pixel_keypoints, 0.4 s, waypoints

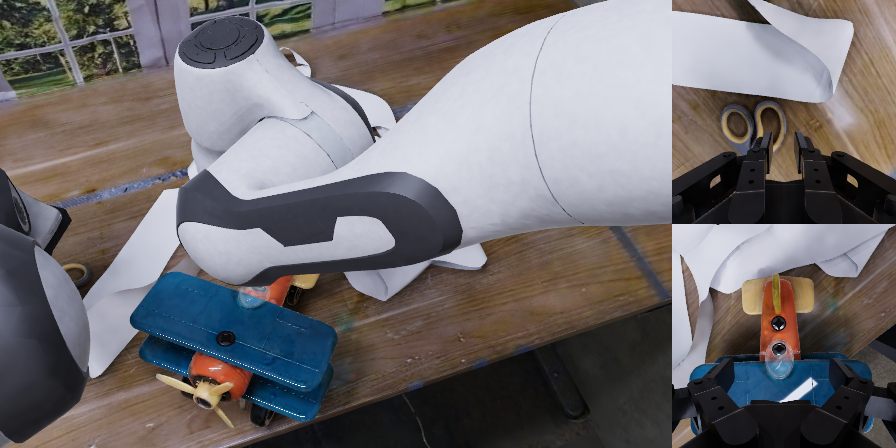R -94 36 778, -1 55 84, 92 33 -20, 85. L -418 86 900, -1 56 83, -27 80 -54, 21. Camera 880, 0 -54 -84

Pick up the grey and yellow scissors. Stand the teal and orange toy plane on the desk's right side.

R410460507383525506460565507 L168523510199607512212574508
